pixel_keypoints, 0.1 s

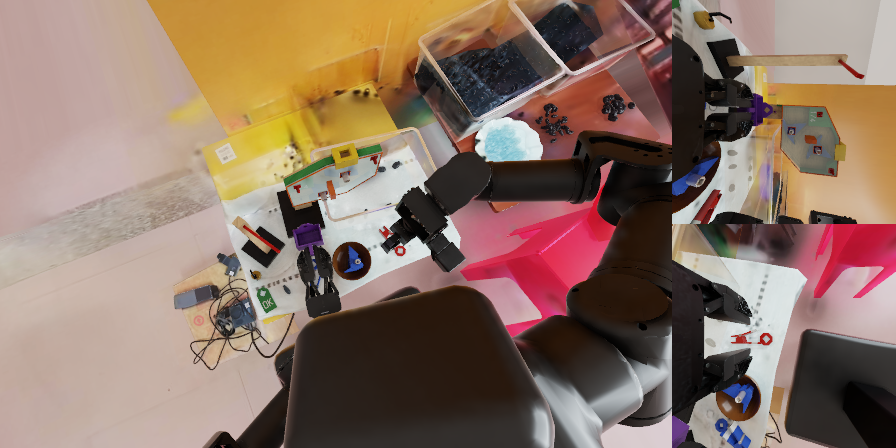R 171 41 867, 0 27 96, -80 58 -17, 47. L -61 71 815, -24 -93 27, 97 -24 2, 9. Camera 900, 1 -27 -96

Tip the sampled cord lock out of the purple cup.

R573505500573511501552534499 L487600511480530506472532505
